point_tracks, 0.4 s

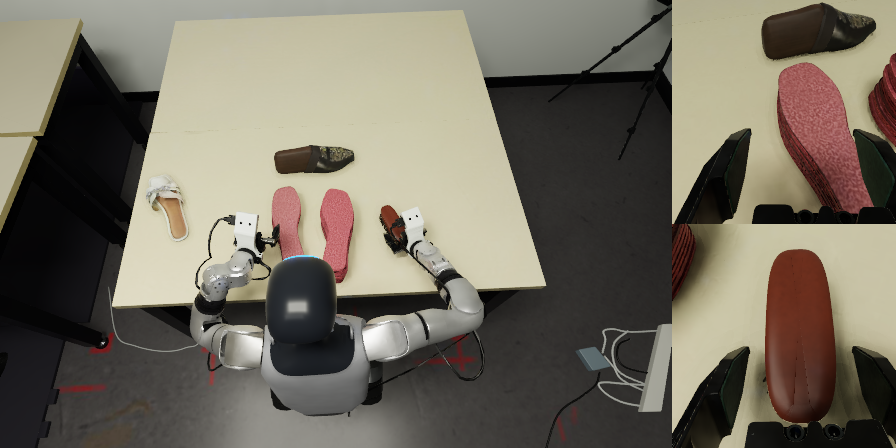R 176 18 1114, -31 -39 87, 92 -35 17, 70. L -186 1 999, 18 -61 78, 98 17 -10, 69. Camera 1031, -1 -46 -89
0: (418.3, 249.0, 1.010)
1: (383.3, 235.9, 1.107)
2: (411.6, 224.9, 1.122)
10: (246.8, 255.8, 0.906)
11: (280.3, 227.4, 0.995)
12: (246.8, 221.6, 1.004)

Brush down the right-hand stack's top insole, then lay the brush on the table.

0: (422.9, 243.1, 0.966)
1: (386.0, 229.6, 1.061)
2: (415.1, 218.3, 1.077)
10: (246.8, 255.7, 0.906)
11: (280.4, 227.4, 0.995)
12: (246.5, 221.5, 1.004)
